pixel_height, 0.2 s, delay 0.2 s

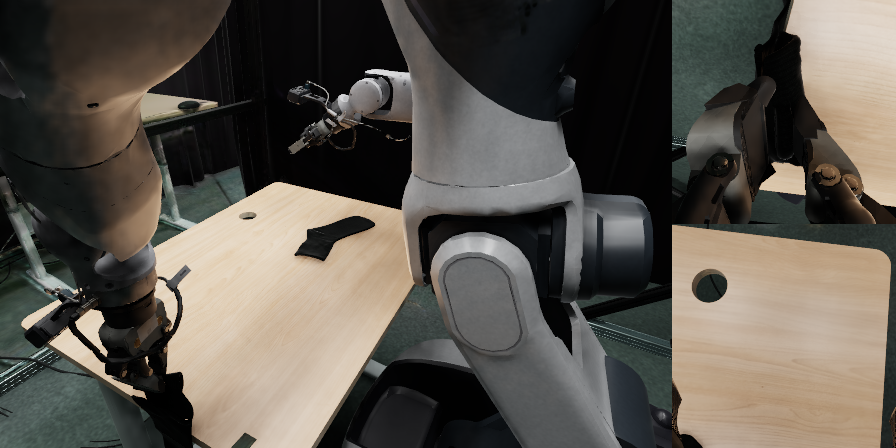R -96 316 1045, -74 60 30, 36 -2 93, 121. L -242 431 366, 0 100 -1, 24 1 97, 9. Camera 503, 0 47 88, 100 -1 0

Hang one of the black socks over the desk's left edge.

L191366029500500500491
